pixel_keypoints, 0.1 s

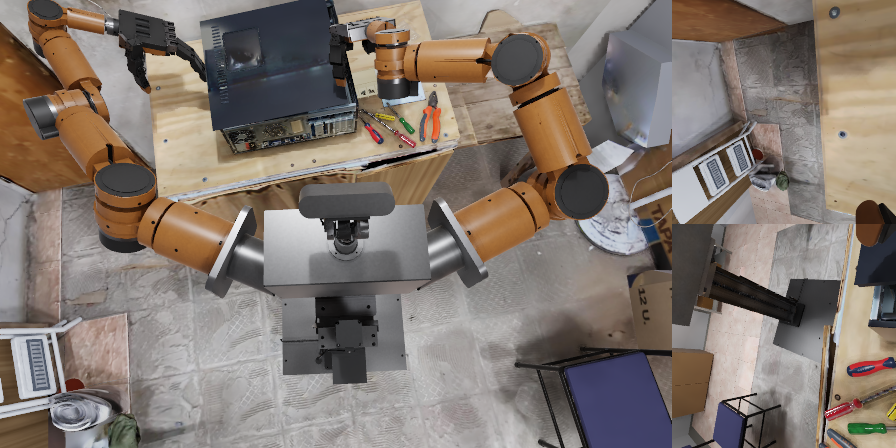R 41 -441 1192, -10 81 58, -42 50 -76, 150, tips -95 -46 167, -179 -204 124, -161 -231 111, -38 -91 42, -19 -109 35. L -528 -437 1242, -23 72 66, 54 -47 70, 147, tips -94 47 167, -174 201 128, -151 226 124, -36 90 44, -18 109 35. Camera 1280, -1 -27 -96

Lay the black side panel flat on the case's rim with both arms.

R519209500t500500500i500500500m500500500r500500500l500500500 L326228502350277504303297499t501500500i500500500m500500500r500500500l500500499
